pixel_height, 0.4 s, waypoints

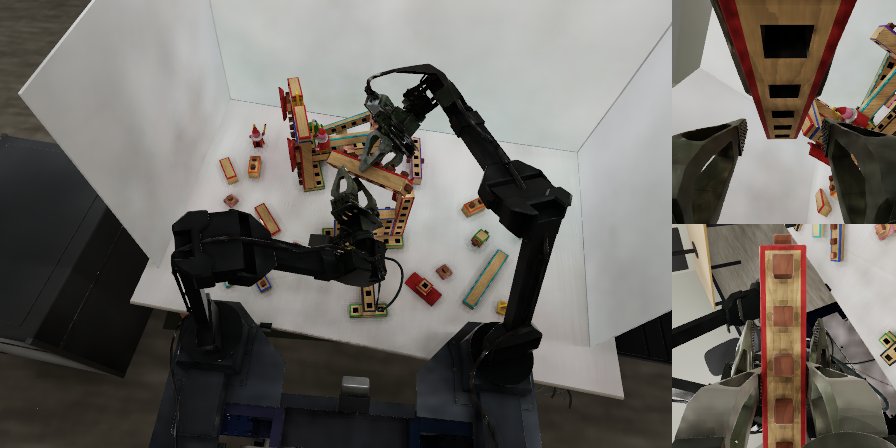R 70 652 503, -63 50 -59, 51 84 17, 31. L 34 675 502, -17 -7 98, 51 85 15, 55. Camera 996, 1 87 50, 100 -1 0

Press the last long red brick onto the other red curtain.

R368167361504499503469 L348172328501500500501
